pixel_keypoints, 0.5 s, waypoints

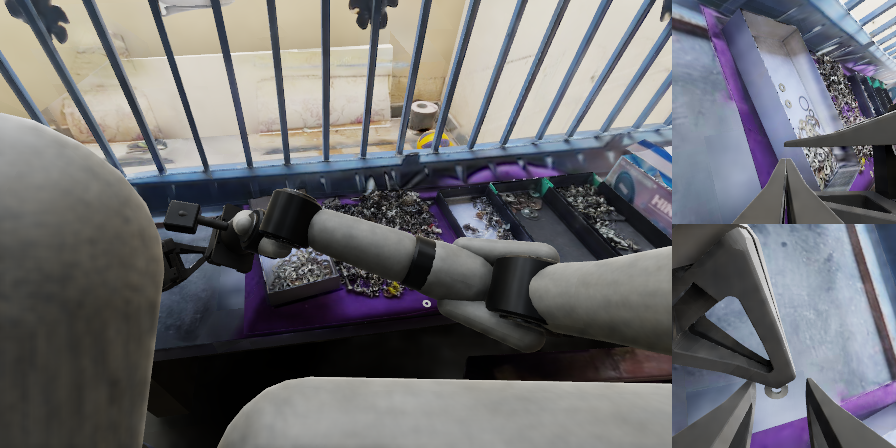R -214 51 591, -65 33 68, 6 -88 48, 31. L -232 52 588, 63 -24 74, 66 -35 -67, 0. Base. Camera 549, 1 -69 -72

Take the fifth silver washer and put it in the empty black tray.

R415512499379565495386521499 L289578483366540486363543481 B500500500
